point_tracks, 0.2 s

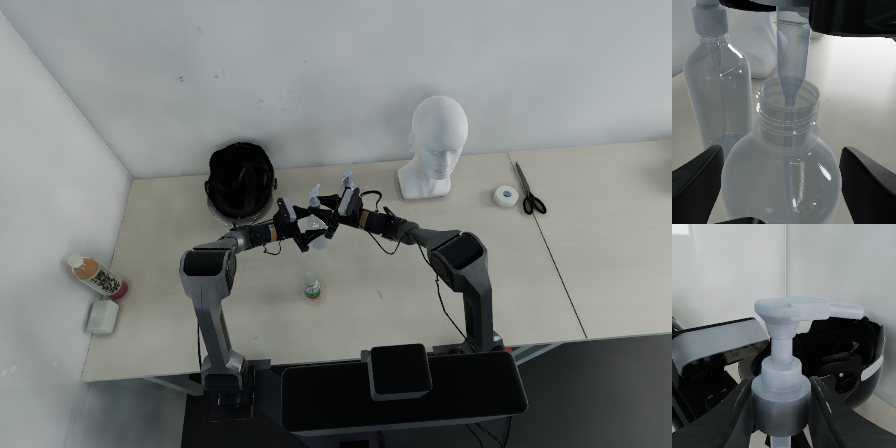R -57 -53 1008, -94 -29 20, 35 -80 49, 29. L -58 -6 1084, 87 -19 44, 41 78 -47, 66. Camera 1050, -2 -52 -85
0: (356.6, 217.2, 0.983)
1: (311.6, 211.8, 0.996)
2: (318.4, 198.0, 1.020)
10: (277.9, 230.3, 1.031)
11: (322.1, 233.6, 1.064)
12: (310.8, 210.9, 1.104)

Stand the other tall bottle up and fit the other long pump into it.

0: (357.0, 220.7, 0.996)
1: (313.1, 214.2, 1.010)
2: (319.1, 202.1, 1.031)
10: (277.9, 230.3, 1.031)
11: (321.7, 232.8, 1.065)
12: (311.2, 211.6, 1.103)
